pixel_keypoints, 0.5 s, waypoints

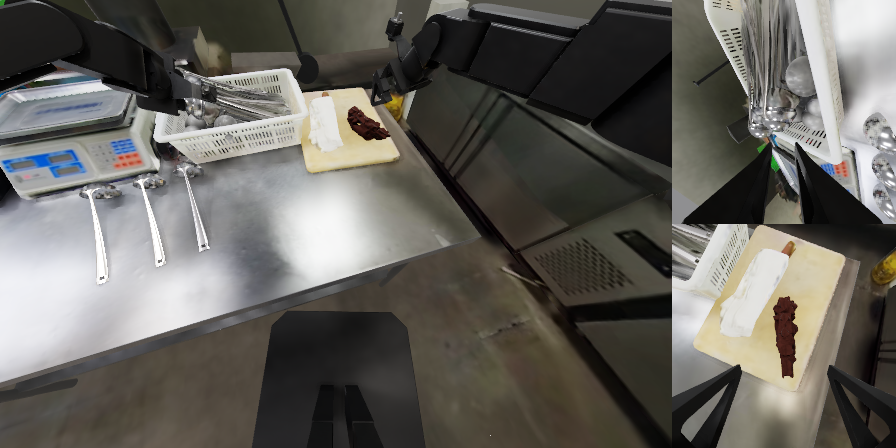R 140 -343 502, -32 1 95, 82 -50 28, 99. L -363 -298 439, -21 -31 93, -16 95 28, 25. Base. Camera 437, 1 -50 -86

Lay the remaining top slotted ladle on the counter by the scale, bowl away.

R586253500534320498569298502 L353236540372305519372280541 B500500501
